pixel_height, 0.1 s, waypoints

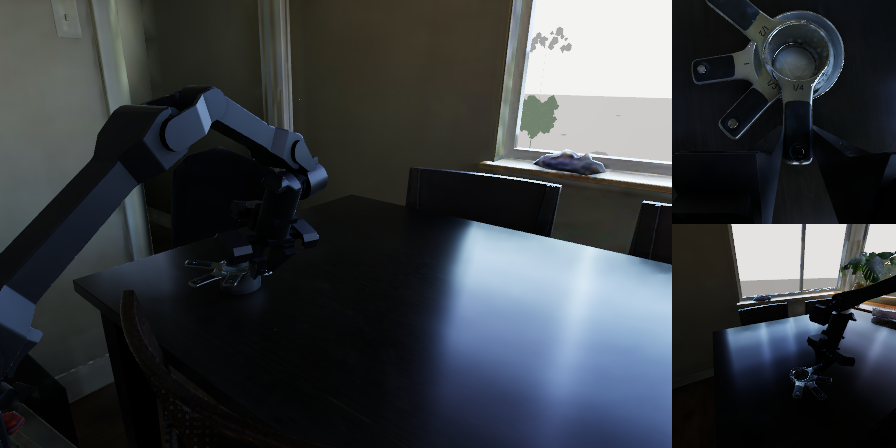R -137 348 751, -30 93 20, 73 9 68, 21. Camera 405, 0 32 95, 100 0 0

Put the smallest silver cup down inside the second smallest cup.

R261275053500499499490
